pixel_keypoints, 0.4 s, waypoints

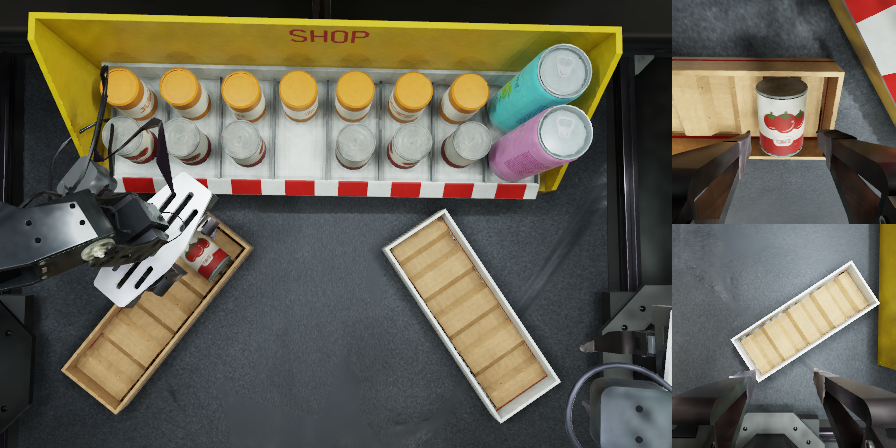R 245 147 492, -36 6 93, 0 -100 6, 48. L -176 34 629, 11 16 98, 61 -79 6, 47. Camera 708, 3 -5 -100

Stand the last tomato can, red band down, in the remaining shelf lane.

R873781500755778500752679500 L324525580381514565351570566
